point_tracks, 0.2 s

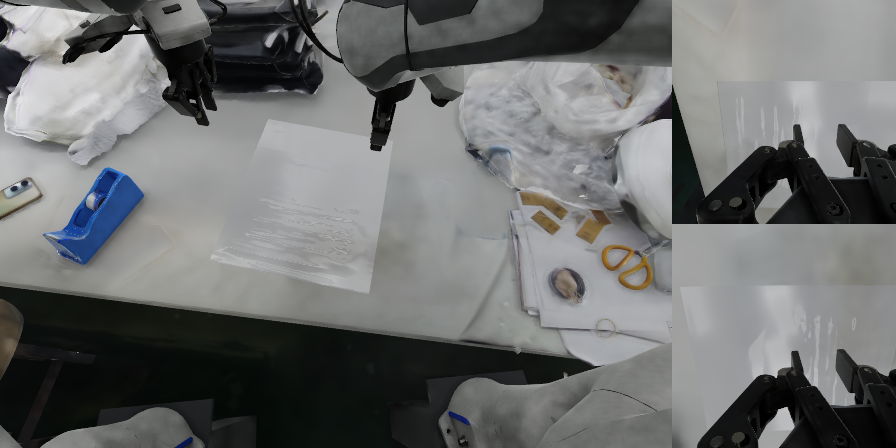R 80 -165 607, -4 47 88, -19 86 -47, 37. L -237 -204 577, -4 47 88, 19 -86 47, 36. Camera 695, 4 -47 -88
0: (389.5, 84.3, 0.501)
1: (379.7, 127.3, 0.621)
2: (375.9, 149.3, 0.594)
10: (180.0, 48.6, 0.471)
11: (211.8, 101.5, 0.590)
12: (199.7, 122.9, 0.563)

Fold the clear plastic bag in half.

0: (387.2, 84.3, 0.518)
1: (378.1, 126.0, 0.637)
2: (374.3, 147.4, 0.610)
10: (179.7, 48.7, 0.471)
11: (211.6, 101.4, 0.590)
12: (199.5, 123.0, 0.563)
